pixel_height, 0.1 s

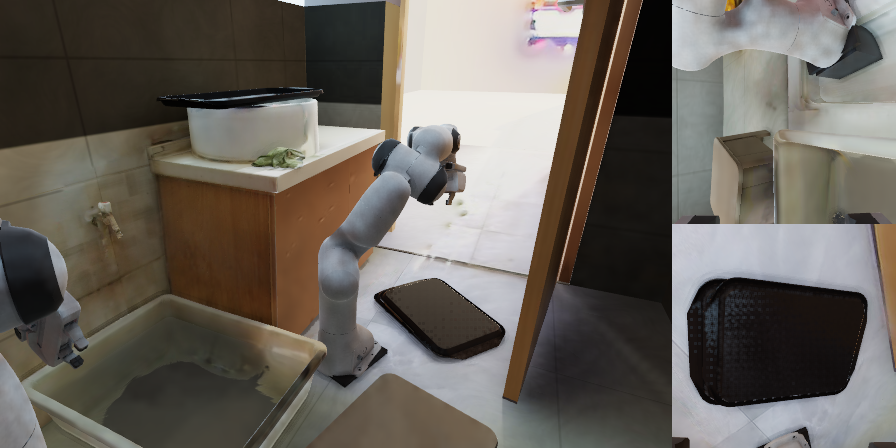R 387 480 1391, -12 90 -41, 51 -30 -81, 77. L -491 511 602, 74 55 -39, -49 83 26, 54. Camera 864, 0 38 93, 100 0 0

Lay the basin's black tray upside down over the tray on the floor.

done
